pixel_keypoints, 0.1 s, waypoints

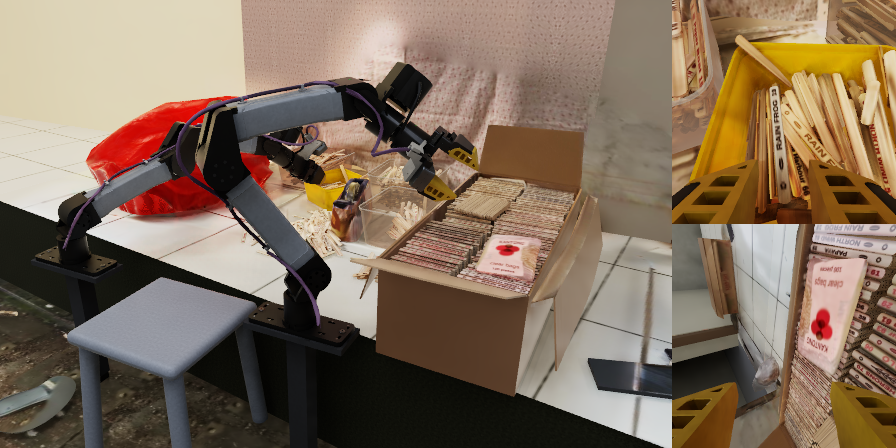R 216 -76 991, 79 61 -7, -51 71 48, 56. L -53 -140 1744, 66 35 67, 60 30 -74, 28. Camera 614, 0 -92 -38

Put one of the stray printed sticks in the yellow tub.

R569371500639407499610460502 L453380486488406485477399489
